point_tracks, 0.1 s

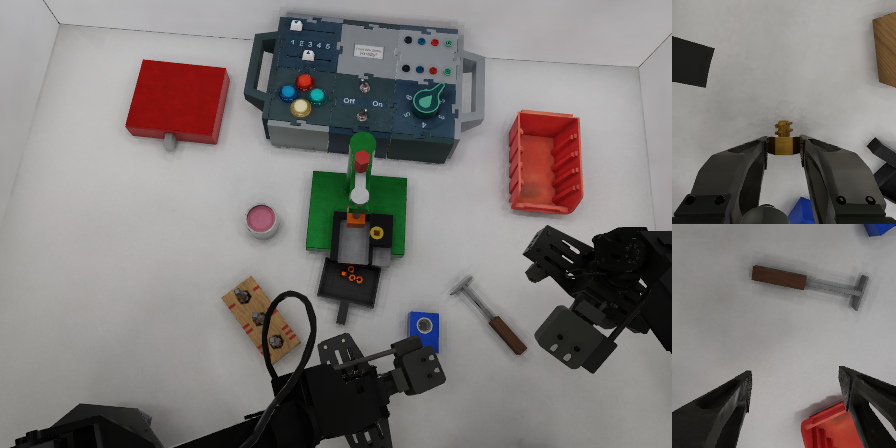R 293 87 628, -2 29 96, -79 -59 17, 60. L 23 242 693, 1 28 96, -35 -90 27, 27. Camera 774, 1 -29 -96
0: (610.7, 272.6, 0.513)
1: (585.9, 309.3, 0.621)
2: (532.8, 271.9, 0.634)
10: (354.2, 396.1, 0.578)
11: (346.4, 374.8, 0.700)
12: (358.0, 407.2, 0.687)

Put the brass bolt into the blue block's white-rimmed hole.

0: (610.8, 272.6, 0.513)
1: (586.3, 309.5, 0.621)
2: (532.6, 271.7, 0.634)
10: (345.4, 400.4, 0.574)
11: (359.3, 381.8, 0.691)
12: (363.7, 395.8, 0.685)
